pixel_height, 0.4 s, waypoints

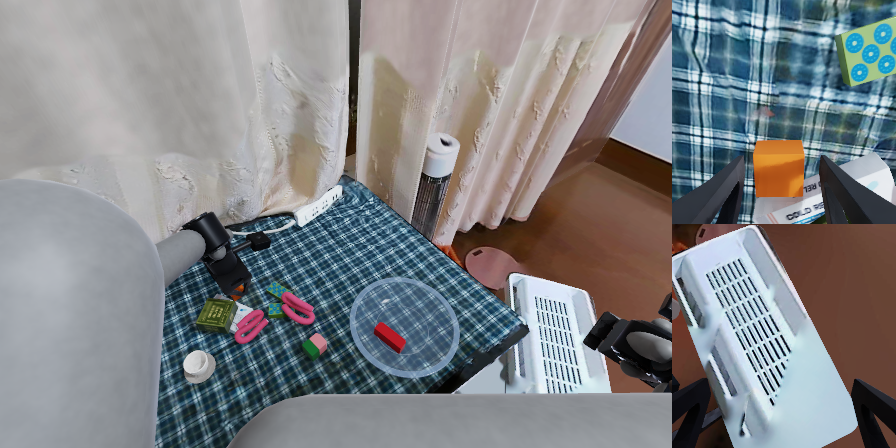R 505 574 250, 45 79 43, 70 0 -72, 89. L -237 648 445, 10 99 8, 64 -1 -77, 46. Base. Camera 681, -1 71 71, 100 1 0

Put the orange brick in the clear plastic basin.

R630351108500500500500 L239288024500500500501 B500500500
